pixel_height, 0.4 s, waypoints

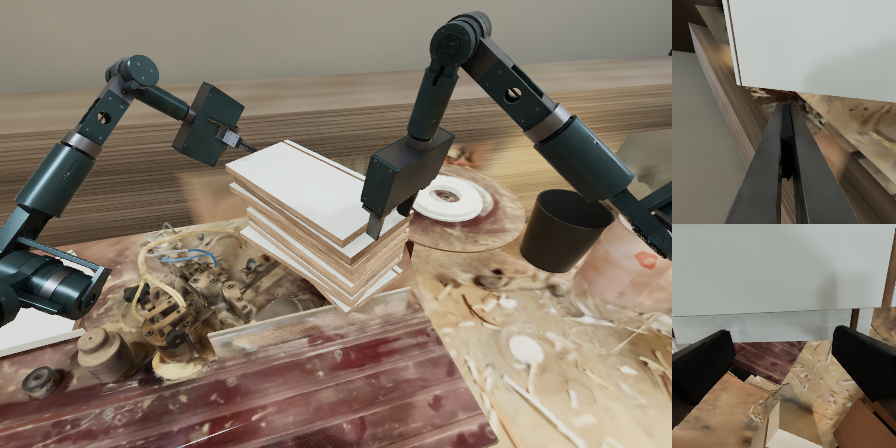R 95 354 438, -13 98 12, 70 0 72, 80. L -209 355 713, 55 69 47, -48 73 -49, 0. Base. Camera 684, 0 64 77, 100 0 0

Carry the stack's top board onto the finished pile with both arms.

R382219324499499499500 L253150326501498500500 B500500500
